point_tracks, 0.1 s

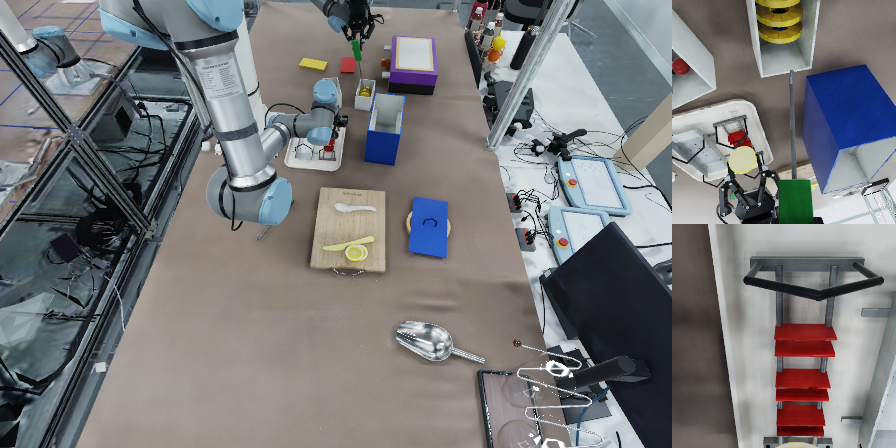R -20 -389 1386, 5 8 100, -100 -8 6, 57. L 85 -702 1370, -3 100 3, 95 4 -31, 26. Camera 994, 1 -57 -82
0: (329.0, 115.3, 1.266)
1: (340.6, 127.8, 1.384)
2: (321.5, 126.5, 1.388)
10: (358.4, 16.6, 1.367)
11: (363.1, 46.6, 1.363)
12: (351.9, 48.0, 1.377)

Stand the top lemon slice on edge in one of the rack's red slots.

0: (328.4, 115.3, 1.269)
1: (334.9, 127.3, 1.387)
2: (325.9, 126.7, 1.389)
10: (358.4, 16.6, 1.367)
11: (359.9, 47.0, 1.367)
12: (355.0, 47.6, 1.373)
